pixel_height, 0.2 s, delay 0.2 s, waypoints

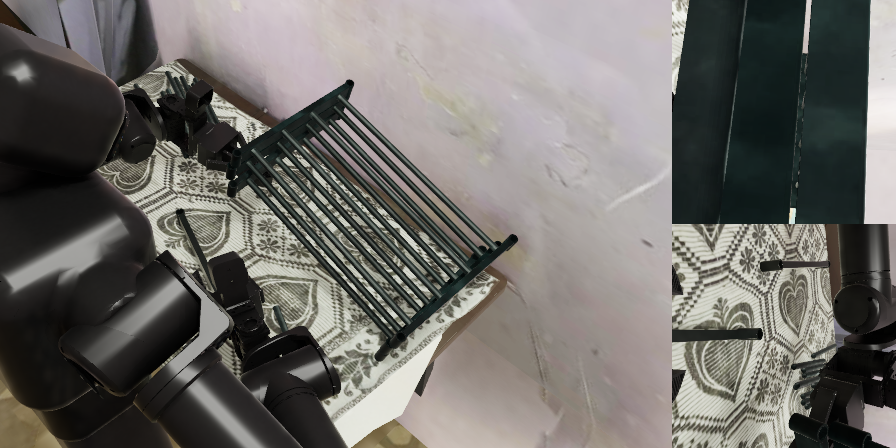R -211 934 733, -43 32 84, 89 0 45, 45. L -134 922 956, 82 22 -52, -54 0 -84, 0. Camera 1034, 0 74 67, 100 0 0

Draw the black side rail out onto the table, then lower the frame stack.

R214270107500500500501 L264192062500500502500
